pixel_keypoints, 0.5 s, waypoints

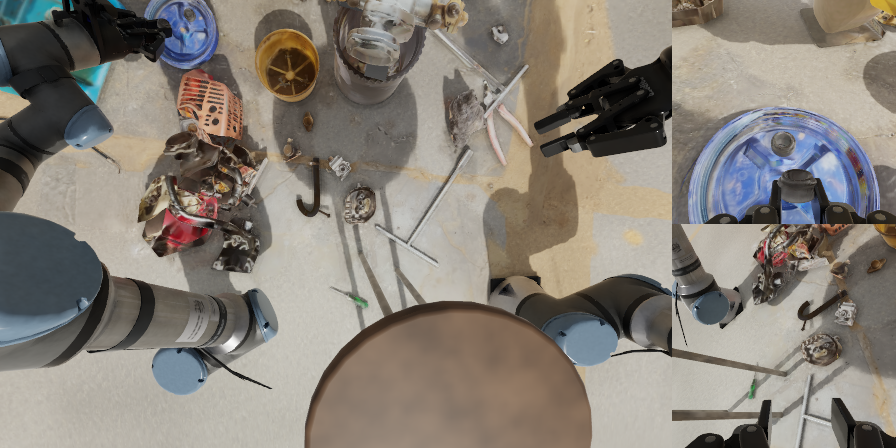R 291 -120 383, -65 29 71, 21 -82 53, 44. L -390 -438 626, 45 -61 66, 75 65 9, 23. Camera 761, 3 12 -99

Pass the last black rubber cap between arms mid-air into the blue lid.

R842285501715392504706350498 L287235572338225562332217566
